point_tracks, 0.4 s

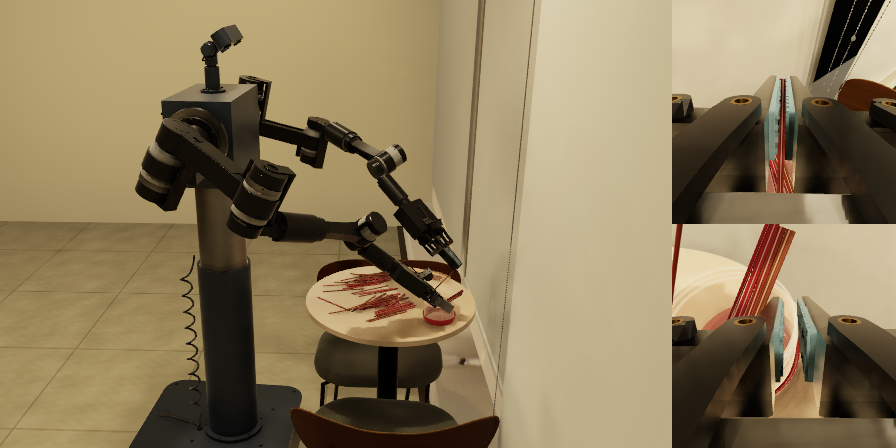R 299 222 1818, 74 53 42, 28 33 -90, 9. L 318 105 1792, 60 75 -28, -66 26 -71, 3. Camera 891, 0 -94 -34
0: (415.6, 284.0, 1.768)
1: (444.0, 303.4, 1.831)
2: (448.4, 308.0, 1.805)
10: (426.2, 229.5, 1.826)
11: (452.6, 264.5, 1.784)
12: (457.2, 261.9, 1.801)

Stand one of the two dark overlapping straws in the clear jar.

0: (415.6, 284.0, 1.768)
1: (444.4, 303.9, 1.829)
2: (448.0, 307.6, 1.808)
10: (424.3, 244.6, 1.846)
11: (450.9, 278.9, 1.802)
12: (454.9, 276.6, 1.816)
